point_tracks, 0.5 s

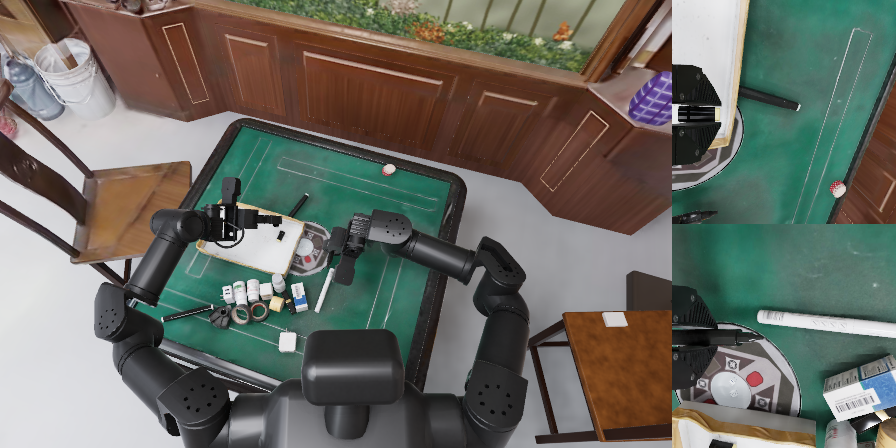R -10 78 1259, -23 22 95, -94 -30 -16, 16. L -184 -13 1270, 51 2 86, 86 6 -51, 15. Camera 1207, 1 -49 -87
0: (342.1, 242.8, 1.145)
1: (338.1, 251.4, 1.262)
2: (327.0, 248.0, 1.256)
10: (249.3, 218.7, 1.167)
11: (280.8, 220.0, 1.261)
12: (271.8, 219.4, 1.279)

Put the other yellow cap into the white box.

0: (346.2, 243.9, 1.159)
1: (344.0, 254.2, 1.273)
2: (337.8, 252.3, 1.273)
10: (247.8, 223.0, 1.181)
11: (275.7, 224.6, 1.283)
12: (270.5, 224.0, 1.292)
